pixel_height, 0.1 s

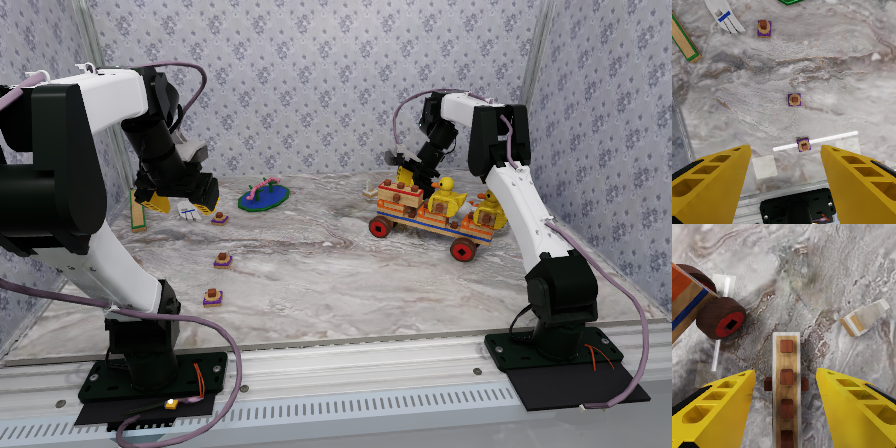R 179 458 957, -48 87 -9, -18 0 98, 61. L -268 343 655, 5 93 37, 99 0 -13, 70. Camera 510, 0 50 87, 100 0 0

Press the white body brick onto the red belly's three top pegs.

R406193051498500501501 L186207167500500500499
